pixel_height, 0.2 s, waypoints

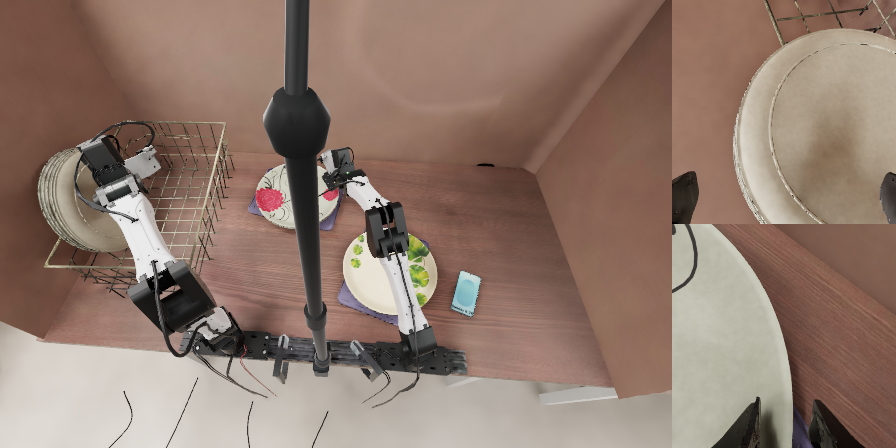R 5 912 806, -25 69 68, 84 -20 51, 21. L -547 610 540, -64 47 61, 32 88 -34, 89. Camera 964, 2 84 54, 100 -2 0

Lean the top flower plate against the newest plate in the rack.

R330180036498500499499 L140171349498533497501
